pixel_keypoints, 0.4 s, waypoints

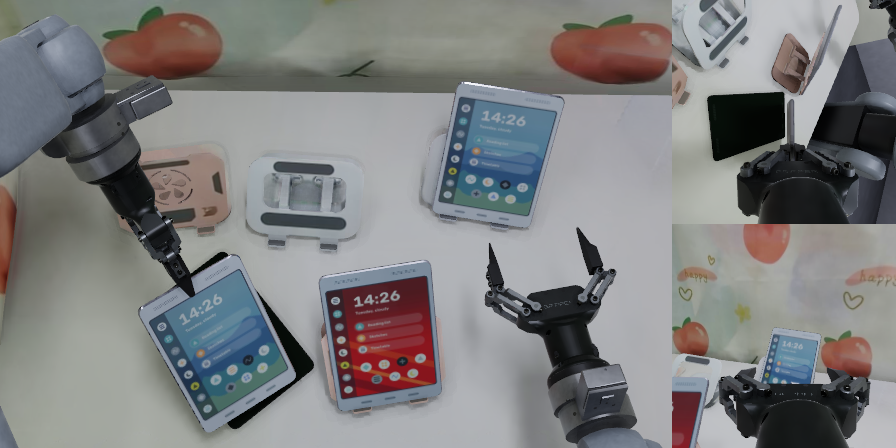R 230 13 1125, -17 -83 54, 98 -17 4, 102. L -171 75 1122, 38 78 50, 44 32 -84, 7. Camera 1256, 0 -30 -95

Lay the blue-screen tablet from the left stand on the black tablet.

L292500519352616519347607514
